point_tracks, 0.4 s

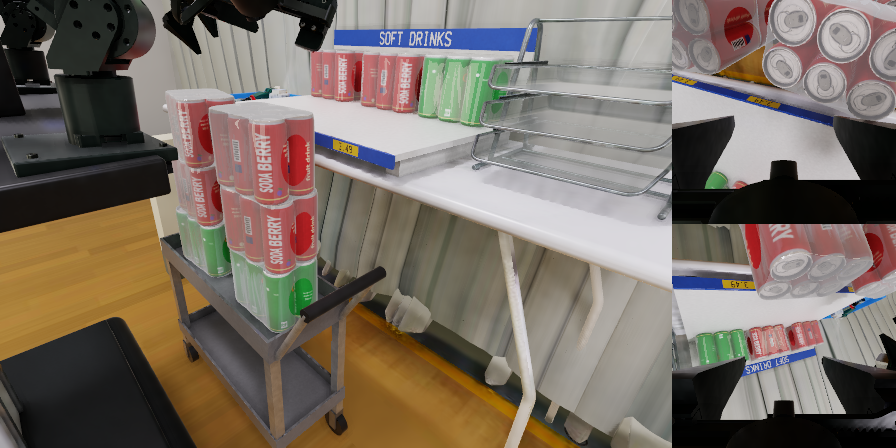R -71 -247 480, 17 3 98, -91 -39 17, 86. L -262 -365 726, 37 88 30, -65 1 76, 86. Camera 205, 2 -89 -45
0: (243.3, -29.0, 0.362)
1: (317.9, 48.2, 0.471)
2: (247.1, 24.3, 0.489)
10: (173.2, -25.3, 0.689)
11: (194.5, 50.1, 0.766)
12: (214.5, 29.0, 0.685)

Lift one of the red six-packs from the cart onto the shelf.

0: (253.1, -6.1, 0.370)
1: (311.1, 66.6, 0.488)
2: (239.6, 35.0, 0.491)
10: (199.8, -13.6, 0.684)
11: (203.6, 62.7, 0.734)
12: (229.8, 39.9, 0.659)
